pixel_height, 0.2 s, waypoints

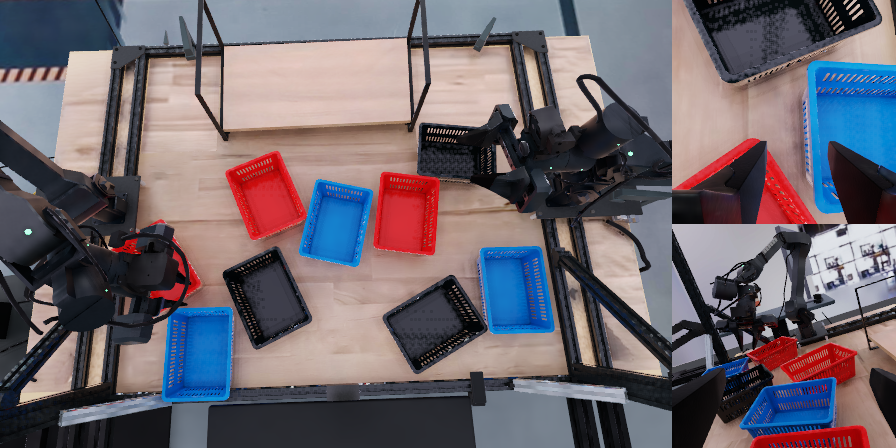R 209 560 252, -100 -5 -7, -8 32 94, 80. L -269 659 50, 50 85 -18, -1 -20 -98, 33. Camera 765, -1 97 25, 100 1 0

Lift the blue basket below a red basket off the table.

L180297105502500502499
